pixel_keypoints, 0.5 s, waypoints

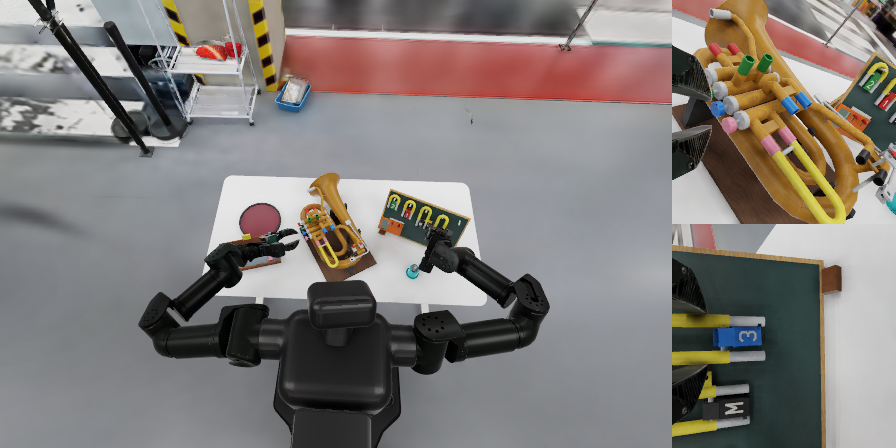R 420 16 1416, 31 -23 92, -90 -38 21, 45. L -160 53 1407, 64 -19 74, 12 98 15, 26. Camera 1415, -1 -47 -88

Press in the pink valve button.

R601516507608508507596501505 L438530500462526499460513501
